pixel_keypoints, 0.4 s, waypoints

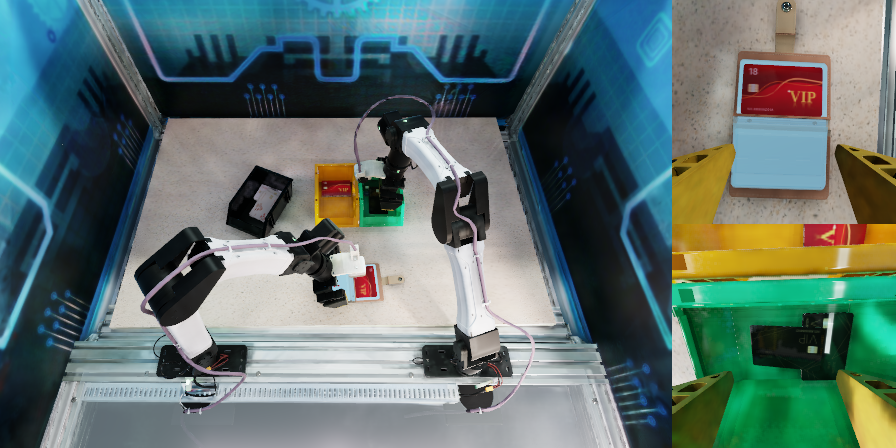R 134 -92 1075, -17 50 85, -2 -86 51, 91. L 13 144 970, 49 42 77, 11 84 -53, 91. Camera 942, 1 -50 -87

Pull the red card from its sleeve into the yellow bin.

R560411500549474502546430498 L484557491515612487510547490
